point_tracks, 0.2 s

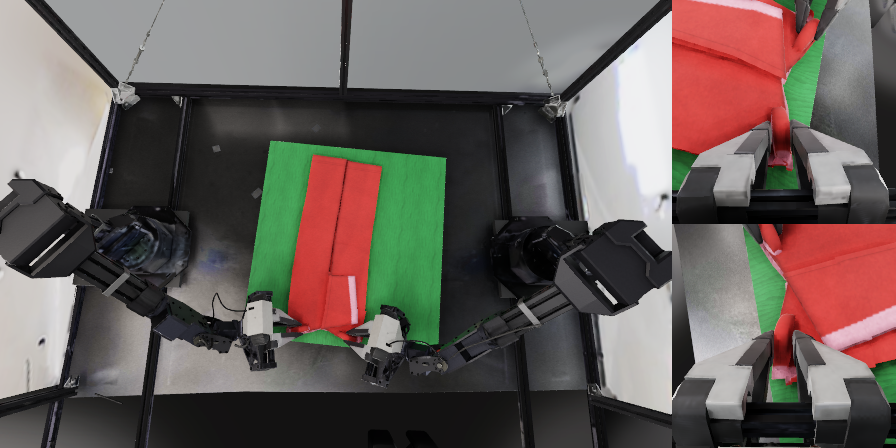R 29 241 836, -78 0 62, 30 -88 38, 13. L -83 224 840, 79 16 59, 12 91 -40, 13. Camera 962, 1 -23 -97
0: (399.8, 348.6, 0.762)
1: (347.5, 345.5, 0.830)
2: (351.9, 330.1, 0.843)
10: (244.6, 329.6, 0.769)
11: (297.6, 337.3, 0.833)
12: (296.4, 321.7, 0.846)

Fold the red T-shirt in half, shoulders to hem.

0: (399.9, 348.5, 0.762)
1: (348.4, 342.4, 0.833)
2: (351.1, 333.1, 0.840)
10: (243.4, 329.8, 0.769)
11: (296.1, 334.8, 0.836)
12: (295.5, 325.3, 0.844)
